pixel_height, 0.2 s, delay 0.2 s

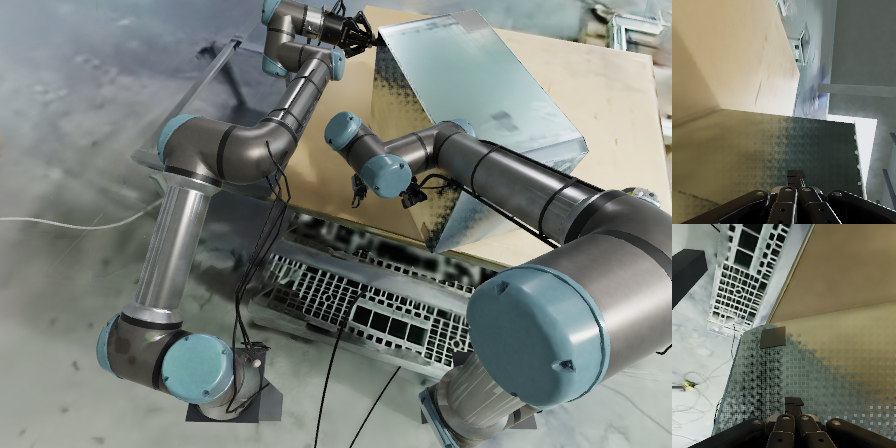R 204 755 522, 64 77 4, -5 0 100, 0. L 116 650 974, 95 31 0, 31 -95 10, 0. Camera 933, 0 86 51, 100 0 0

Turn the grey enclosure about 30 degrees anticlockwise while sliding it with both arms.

R423197176500500500500 L381044281500500500500
